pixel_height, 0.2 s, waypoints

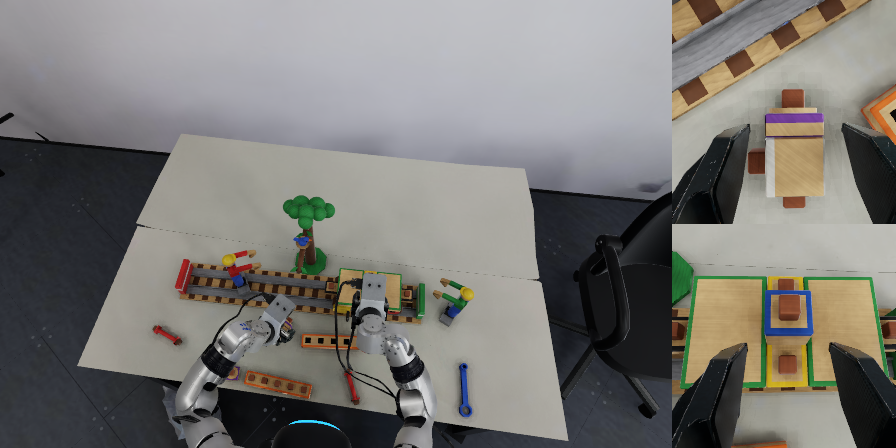R 93 939 339, 8 68 73, 99 0 -11, 45. L -116 1039 293, 30 87 39, 80 -1 -60, 52. Camera 1073, 1 87 49, 100 -1 0

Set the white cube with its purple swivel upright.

R370295134500500500500 L285325024500500500499
